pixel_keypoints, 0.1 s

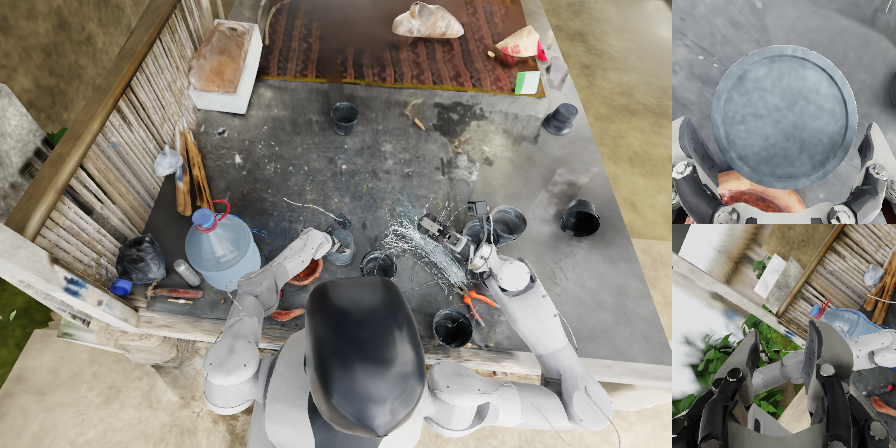R 224 -7 884, -84 -54 5, 11 -7 99, 35. L 16 76 1467, 40 3 92, 70 64 -32, 123. Camera 1415, 2 -47 -88

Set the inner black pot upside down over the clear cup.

R638528474599490477595489470 L491522469516539470490503474
